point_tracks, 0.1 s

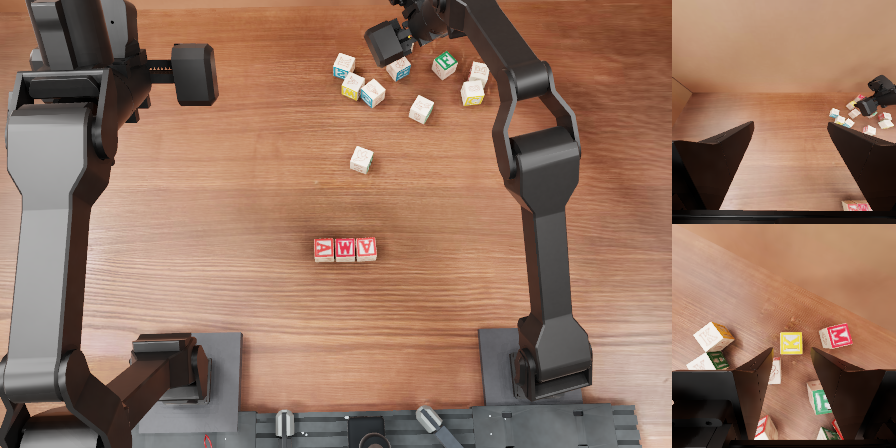R 124 -319 986, -21 -8 97, 87 -46 15, 44. L -221 -193 676, 1 -52 85, 100 -1 -1, 86. Camera 894, -1 -31 -95
0: (434.9, 18.1, 0.869)
1: (392.5, 44.6, 0.981)
2: (424.4, 29.1, 0.991)
10: (111.8, 91.8, 0.573)
11: (191.7, 58.1, 0.675)
12: (101.2, 58.8, 0.676)

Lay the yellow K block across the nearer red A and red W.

0: (431.7, 19.9, 0.882)
1: (389.9, 45.9, 0.994)
2: (422.0, 30.4, 1.003)
10: (111.8, 91.8, 0.573)
11: (191.6, 58.0, 0.675)
12: (101.2, 58.8, 0.676)
